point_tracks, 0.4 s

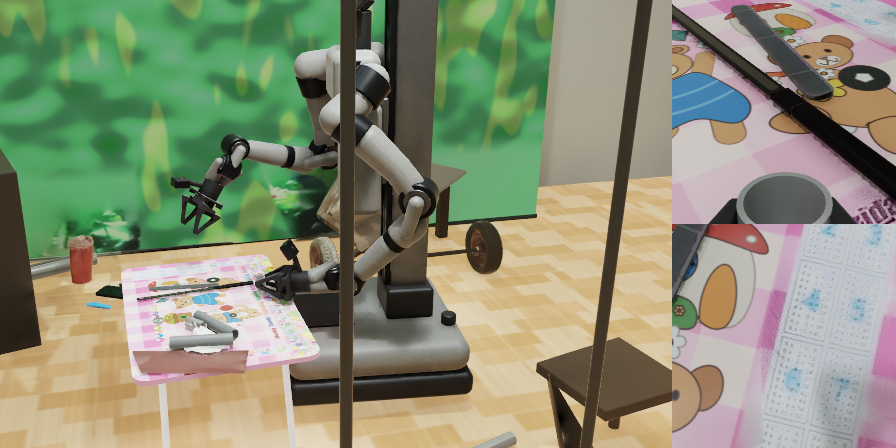R -394 3 2093, -48 87 0, -52 -29 80, 89. L -193 150 1985, -96 3 27, 24 -34 91, 25. Base. Camera 857, 0 -94 -34
0: (212.3, 186.4, 2.092)
1: (198.5, 231.1, 2.049)
2: (183.7, 219.3, 2.137)
10: (305.4, 281.5, 1.953)
11: (264.0, 278.6, 2.005)
12: (258.2, 285.8, 1.965)
base: (0.000, 0.000, 0.000)

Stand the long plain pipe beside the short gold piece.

0: (212.3, 186.3, 2.092)
1: (198.5, 231.0, 2.049)
2: (183.8, 219.2, 2.137)
10: (305.5, 281.7, 1.953)
11: (265.8, 276.6, 2.019)
12: (256.3, 288.3, 1.952)
